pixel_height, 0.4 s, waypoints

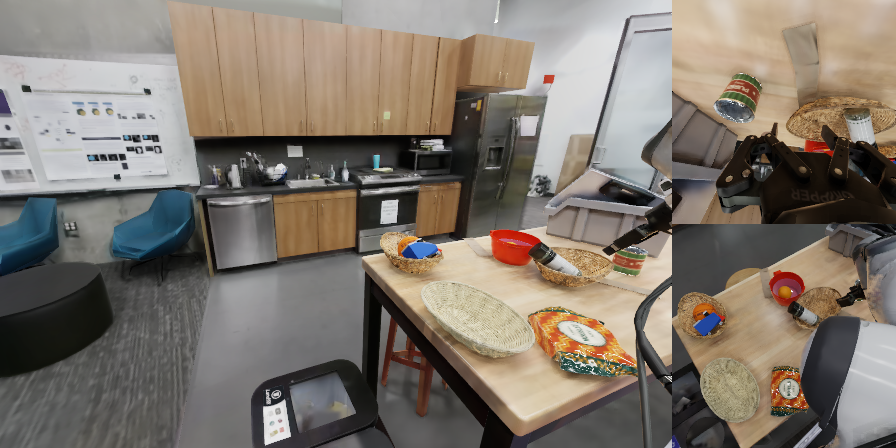R 775 322 691, -24 83 50, -89 2 -45, 78. Camera 414, 0 33 94, 100 1 0

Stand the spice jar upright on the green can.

R581243115454458478494
